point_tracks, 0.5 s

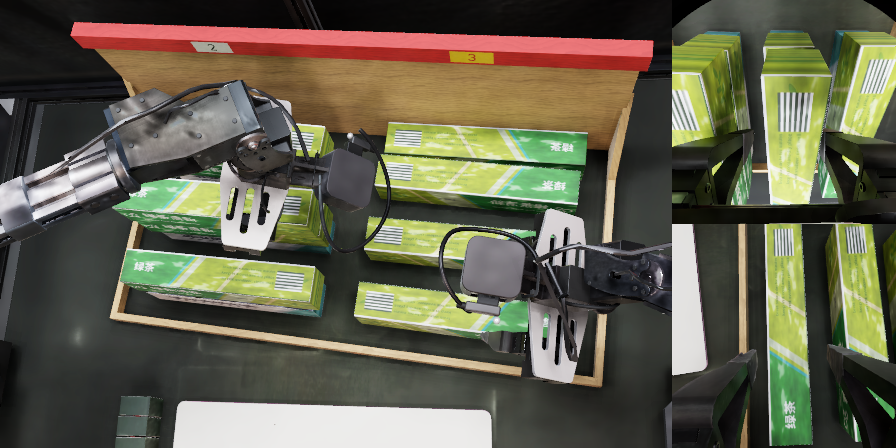R 155 82 756, -43 18 88, 15 -95 27, 53. L -84 -24 811, -1 27 96, -14 95 -27, 52. Camera 850, -21 -29 -93
0: (577.6, 294.2, 0.650)
1: (488.6, 342.9, 0.747)
2: (495.2, 271.0, 0.766)
10: (245.4, 162.5, 0.696)
11: (251.8, 233.9, 0.802)
12: (263.3, 170.3, 0.821)

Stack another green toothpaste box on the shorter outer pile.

0: (575.7, 303.4, 0.674)
1: (488.8, 348.5, 0.770)
2: (496.2, 278.9, 0.790)
10: (224.7, 148.9, 0.660)
11: (234.9, 226.0, 0.766)
12: (245.7, 159.0, 0.786)
